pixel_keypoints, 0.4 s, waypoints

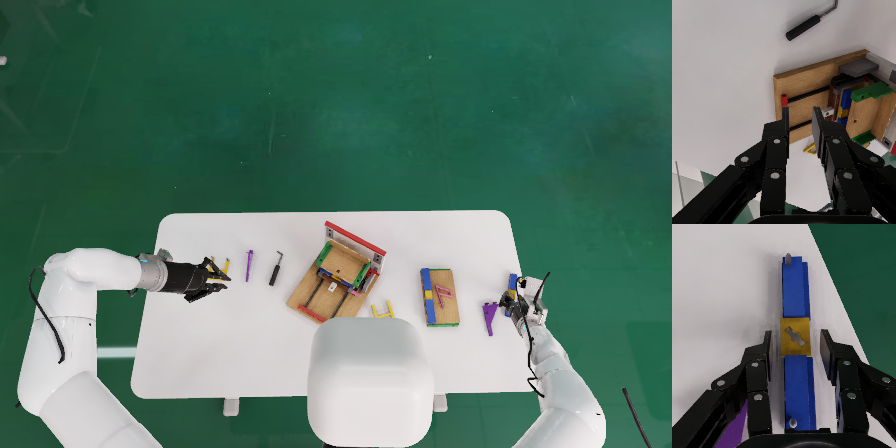R 551 226 1442, 17 -20 97, 96 26 -11, 37. L -292 152 1212, 42 17 89, 47 -88 -5, 18. Camera 1393, 1 -47 -88

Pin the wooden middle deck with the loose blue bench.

R682629507666605506682612507 L358582500394575500385598500
